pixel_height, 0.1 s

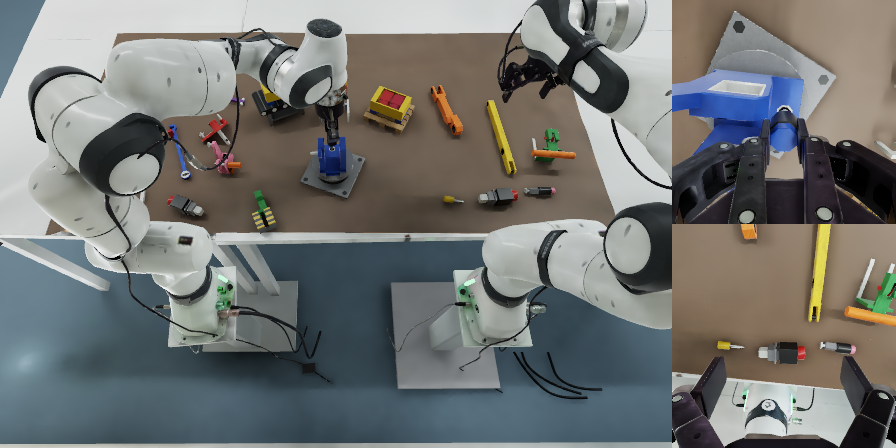R 435 712 659, -1 100 0, 99 1 11, 88. L -26 861 664, 2 100 1, -15 0 99, 24. Camera 982, -2 91 42, 100 2 0

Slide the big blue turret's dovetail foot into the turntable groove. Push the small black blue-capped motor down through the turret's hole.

R523098271500500500501 L332139114500513500476
